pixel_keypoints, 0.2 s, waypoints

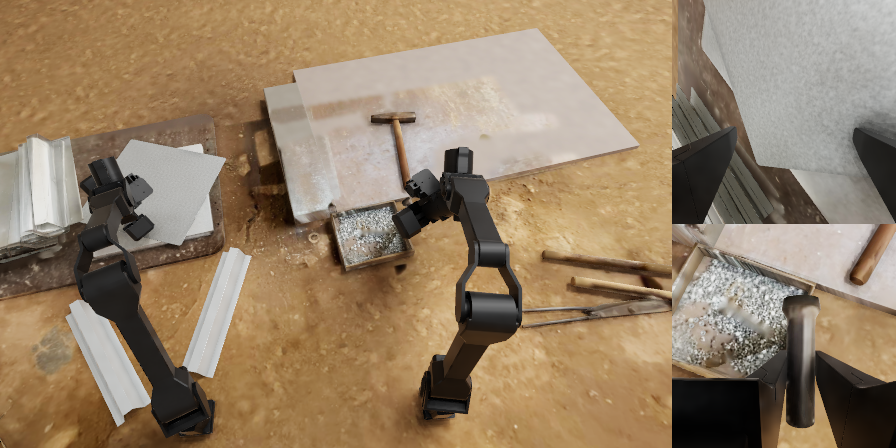R 195 -27 978, -28 11 95, 82 -48 30, 15. L -574 -41 1062, -51 3 86, 58 75 32, 82. Camera 925, -1 -53 -85

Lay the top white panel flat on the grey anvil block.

R606472500576487502583480498 L292477505305505506275457506
